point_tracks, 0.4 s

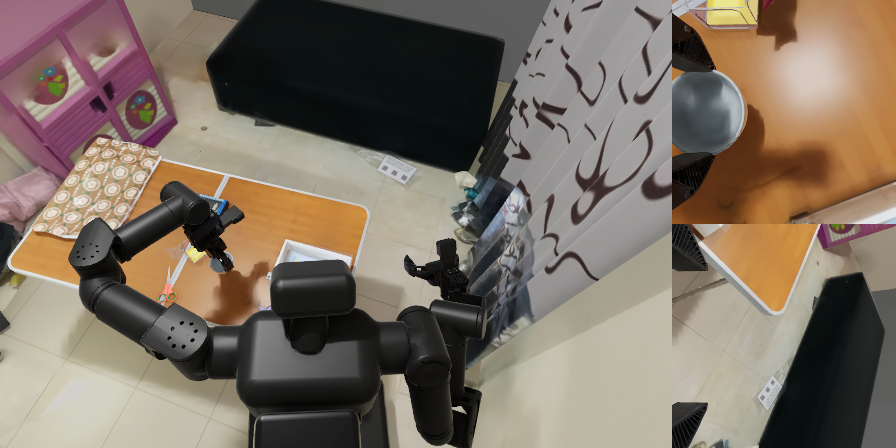R 274 85 1233, -22 -38 90, 97 -22 14, 108. L -381 128 1304, -2 52 85, 76 57 -32, 72. Camera 1293, 2 -52 -85
0: (440.7, 269.6, 1.125)
1: (404.0, 255.8, 1.224)
2: (442.2, 246.5, 1.242)
10: (212.3, 245.5, 1.202)
11: (230.6, 271.0, 1.289)
12: (212.0, 254.4, 1.319)

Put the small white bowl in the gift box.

10: (198.8, 236.4, 1.214)
11: (216.9, 261.7, 1.302)
12: (200.7, 246.4, 1.331)
